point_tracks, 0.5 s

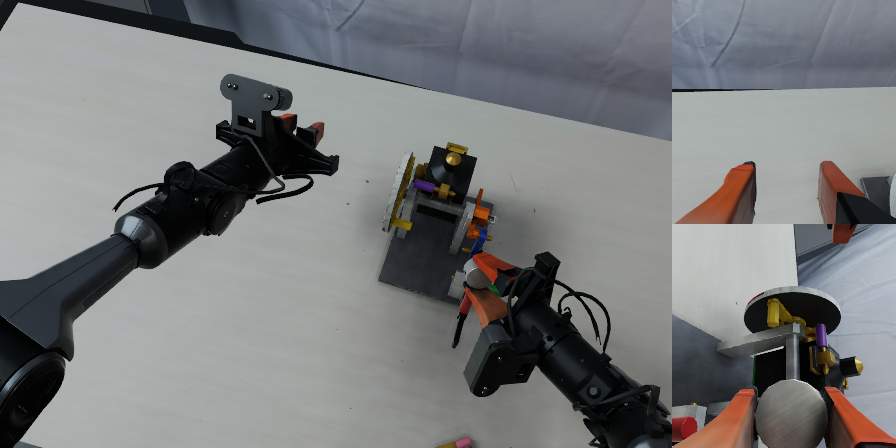R 174 62 773, -50 -57 65, 19 -81 -56, 34. L -43 -126 844, 44 -44 78, 89 32 -33, 33. Camera 895, 0 -42 -91
0: (552.8, 345.6, 0.695)
1: (473.8, 292.9, 0.788)
2: (488.2, 258.5, 0.758)
10: (253.6, 161.5, 0.751)
11: (321.3, 133.2, 0.836)
12: (285.8, 122.2, 0.853)

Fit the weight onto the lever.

0: (545.9, 353.2, 0.686)
1: (464.3, 290.4, 0.763)
2: (469.5, 277.6, 0.751)
10: (256.8, 160.9, 0.746)
11: (325.1, 131.0, 0.829)
12: (290.1, 111.5, 0.839)
